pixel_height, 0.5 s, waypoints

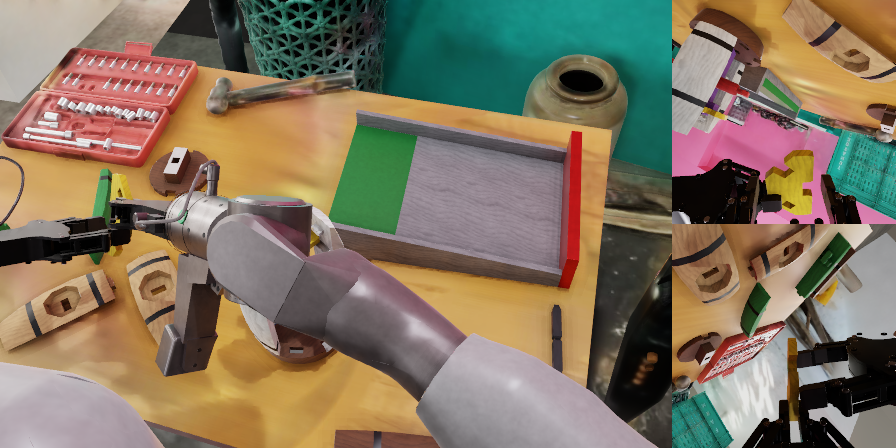R -266 541 467, -68 44 58, -71 -58 -40, 8. L -295 560 450, 73 45 51, -68 42 60, 59. Camera 725, -6 78 62, 100 8 0

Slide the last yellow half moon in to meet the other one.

R145211194498502505492 L067243181490496492501
